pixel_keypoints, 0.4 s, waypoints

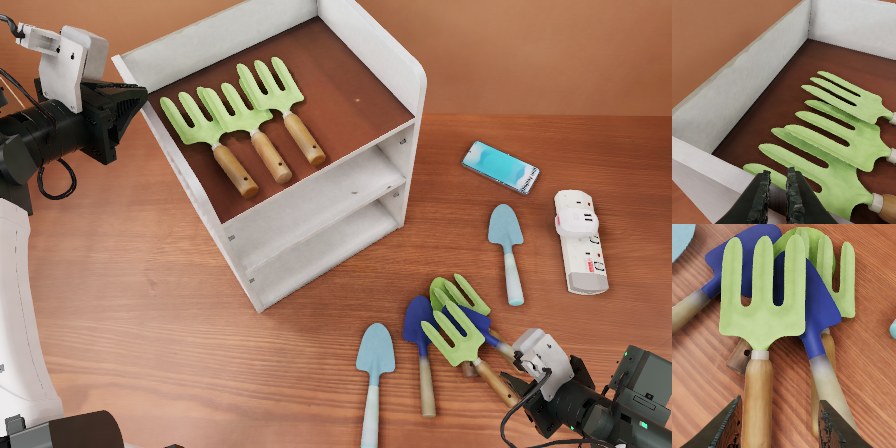R 270 220 753, -38 -16 91, 77 -61 22, 36. L -242 -153 606, 51 -50 70, 84 46 -28, 7. Camera 861, -3 -48 -87

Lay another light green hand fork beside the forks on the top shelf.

R731785549655746539677714541 L210367510308320511295309509
